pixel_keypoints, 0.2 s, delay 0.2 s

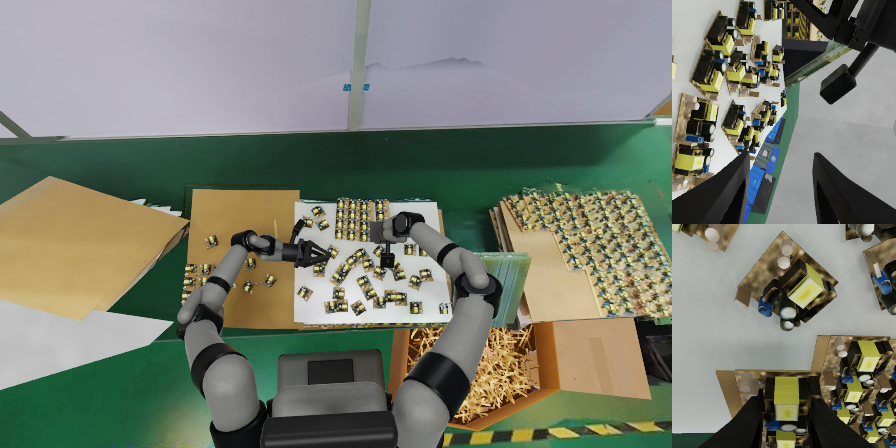R 154 38 1193, -2 15 99, -100 -1 -2, 23. L -34 101 1125, 97 12 19, 22 -39 -89, 35. Camera 1163, 1 -40 -91

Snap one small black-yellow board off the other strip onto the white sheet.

R558534467553537471548539470 L460544514499545496497555505
